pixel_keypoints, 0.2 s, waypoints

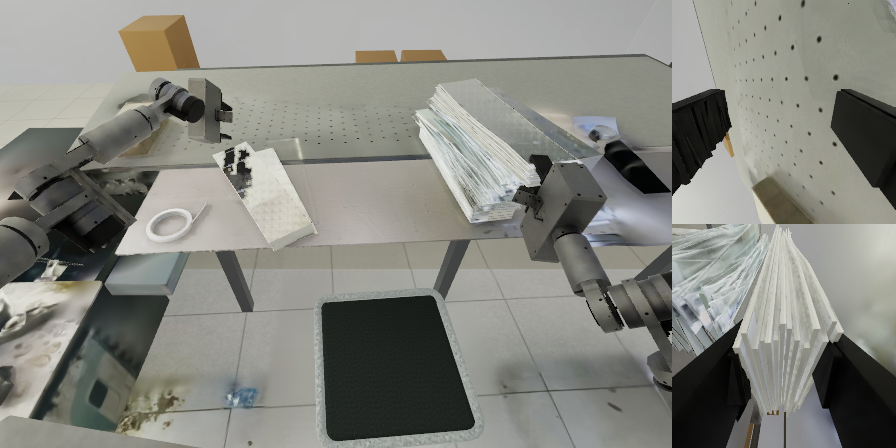R 374 -100 599, 15 -70 69, -2 -70 -71, 32. L -322 -295 933, 9 -10 99, -6 99 11, 72. Base. Head 8 46. Camera 550, -2 -70 -72

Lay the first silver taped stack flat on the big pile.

R720488508696430489701417527 L371337505 B500500500 E500500
